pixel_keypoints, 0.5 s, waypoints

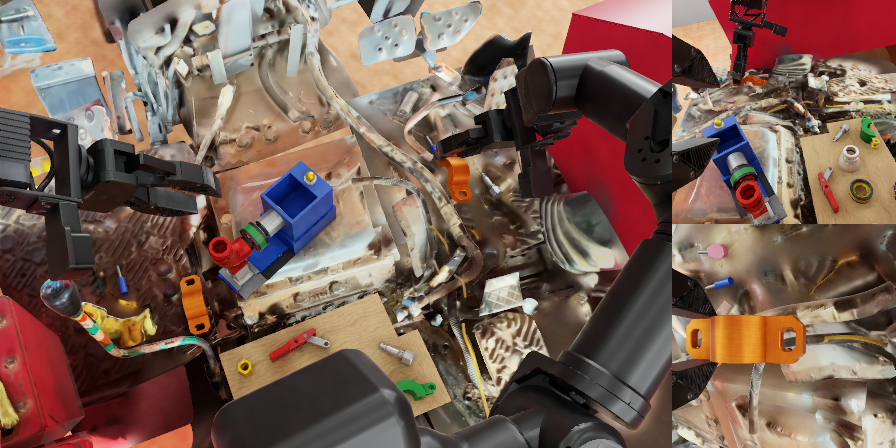R 208 -131 1182, -47 17 86, -87 9 -49, 38. L -175 -37 850, 68 13 72, -70 39 60, 48. Camera 1167, 0 -44 -90

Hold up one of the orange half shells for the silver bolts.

R641383380572395351566388360 L358474558446511499457467477
